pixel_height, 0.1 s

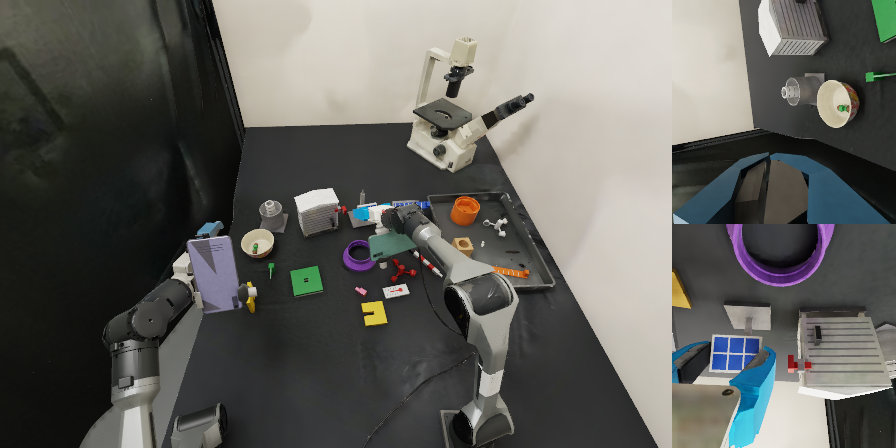R 96 749 706, -17 69 70, -97 -1 -23, 64. L -261 590 444, 17 47 87, -8 88 -47, 48. Camera 858, -1 75 66, 100 1 0

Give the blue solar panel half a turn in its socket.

R367210106500500500489 L227247268500500500501
